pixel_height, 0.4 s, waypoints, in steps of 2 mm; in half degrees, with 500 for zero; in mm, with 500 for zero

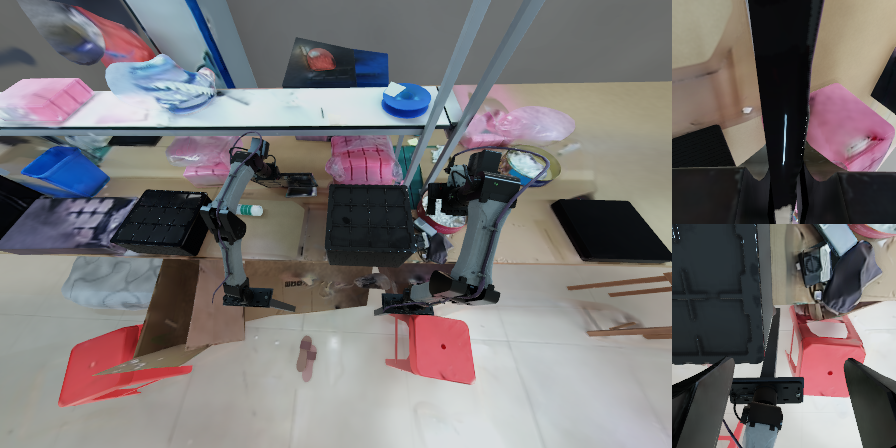R 343 571 339, 4 89 46, 100 -1 -6, 86. L -309 698 636, -8 87 48, 0 -48 87, 9. Camera 1740, -3 88 46, 100 4 0

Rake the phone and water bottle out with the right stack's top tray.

R441213584500501499501 L276194516477506504491
